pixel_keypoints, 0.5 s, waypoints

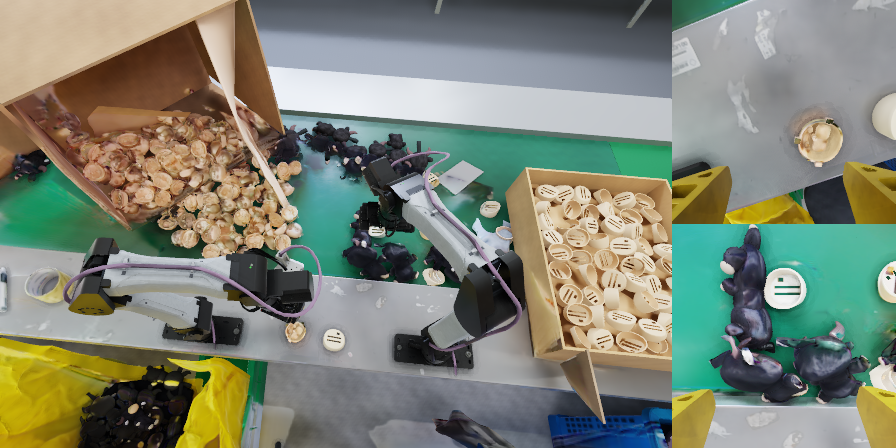R 126 0 899, 1 24 97, 100 4 -2, 80. L -132 191 820, 7 36 93, 92 34 -20, 64. Camera 939, 2 -48 -88

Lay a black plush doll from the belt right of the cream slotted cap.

R533489566514505558546509555 L420588479451612485418588485
